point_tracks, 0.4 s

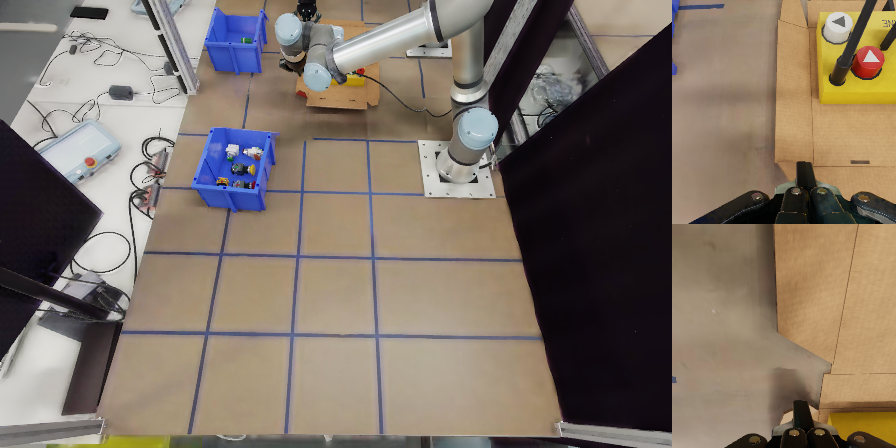R -127 -818 1492, -5 84 54, 100 6 0, 0. L -133 -558 1272, 0 -4 100, 100 6 0, 0. Camera 1020, 3 -46 -89
0: (306.9, 1.9, 1.428)
1: (304.4, 34.7, 1.492)
2: (309.0, 35.0, 1.492)
10: (296.1, 58.3, 1.152)
11: (302.6, 72.8, 1.272)
12: (297.1, 72.5, 1.272)

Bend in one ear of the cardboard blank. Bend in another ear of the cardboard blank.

0: (305.7, 3.0, 1.431)
1: (303.4, 35.7, 1.496)
2: (308.0, 36.0, 1.496)
10: (296.2, 58.3, 1.152)
11: (302.7, 72.8, 1.272)
12: (297.2, 72.5, 1.272)
